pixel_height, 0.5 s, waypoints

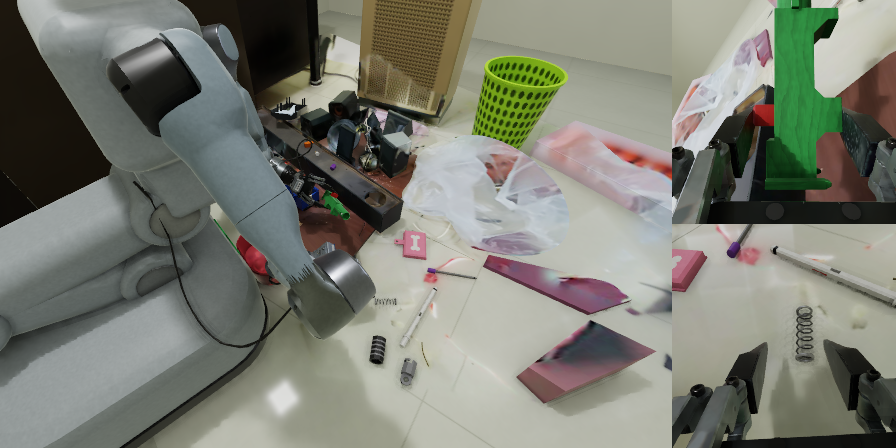R 101 838 508, 77 63 7, 7 2 -100, 45. L -16 757 806, 87 29 -41, -48 73 -49, 57. Camera 893, 0 74 68, 100 0 0

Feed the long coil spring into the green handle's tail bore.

R371294039498509499501 L332201136501501501460
